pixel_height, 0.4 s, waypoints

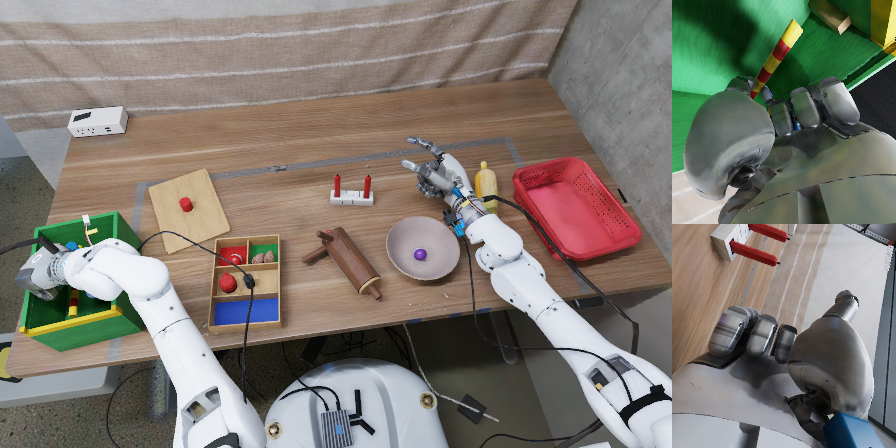R 155 686 620, -97 -6 25, -22 -35 -91, 95, tips -63 -111 233, -62 -224 231, -20 -142 134, 1 -143 131, 21 -149 124. L -553 789 374, -14 99 -4, -99 -14 -6, 12, tips -61 155 216, -61 174 217, -32 149 122, -11 150 120, 9 156 113. Camera 850, 0 84 54, 100 0 0

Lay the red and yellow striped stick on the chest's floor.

Rr500500500 L077280055500500500513t498495502i499504501l500500500
